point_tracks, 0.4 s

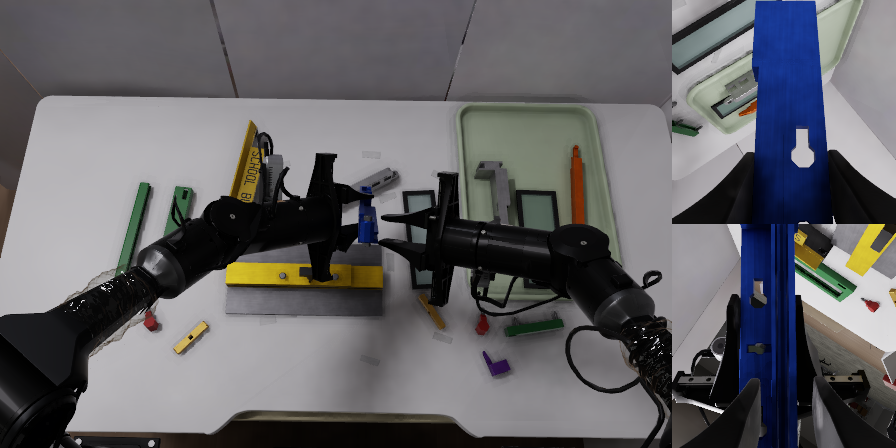R 71 9 732, -85 -14 51, -4 98 22, 26. L 36 -16 777, 74 -12 67, 4 -98 -22, 36. Camera 929, 1 -37 -93
0: (483.4, 246.4, 0.671)
1: (392.5, 213.4, 0.727)
2: (390.4, 248.3, 0.737)
10: (293.2, 222.3, 0.697)
11: (363.8, 191.6, 0.771)
12: (361.8, 232.1, 0.783)

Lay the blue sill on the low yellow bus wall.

0: (471.4, 243.3, 0.679)
1: (382.5, 210.7, 0.735)
2: (380.5, 245.1, 0.745)
10: (293.2, 222.4, 0.698)
11: (363.2, 204.8, 0.775)
12: (362.5, 219.2, 0.780)
